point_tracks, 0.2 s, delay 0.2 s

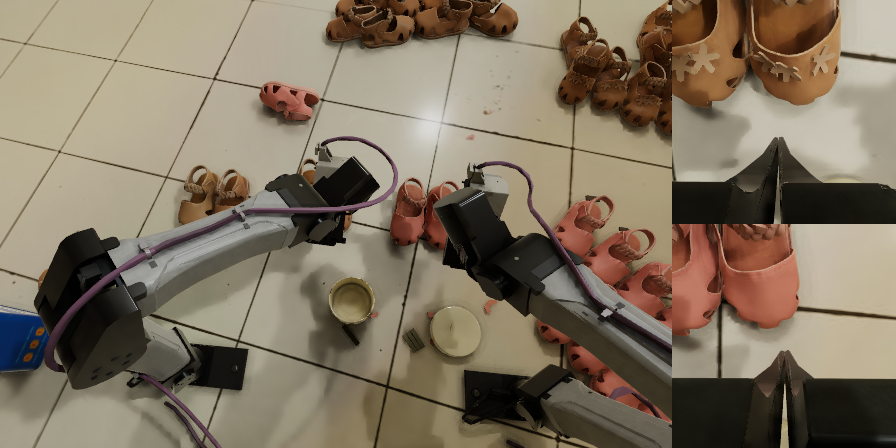R 229 42 642, 16 -24 96, 98 13 -14, 0. L -20 18 681, 6 -5 100, 99 13 -6, 0. Camera 707, -5 -34 -94
0: (471.4, 269.6, 0.527)
1: (452.1, 245.7, 0.643)
2: (463.0, 247.2, 0.641)
10: (319.3, 238.3, 0.561)
11: (330.9, 233.5, 0.680)
12: (321.1, 232.2, 0.682)

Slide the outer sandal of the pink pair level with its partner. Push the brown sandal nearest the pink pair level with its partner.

0: (539.8, 234.4, 0.445)
1: (475.5, 217.7, 0.568)
2: (538.8, 223.0, 0.557)
10: (257.2, 216.9, 0.495)
11: (305.9, 217.9, 0.610)
12: (252.0, 212.8, 0.619)
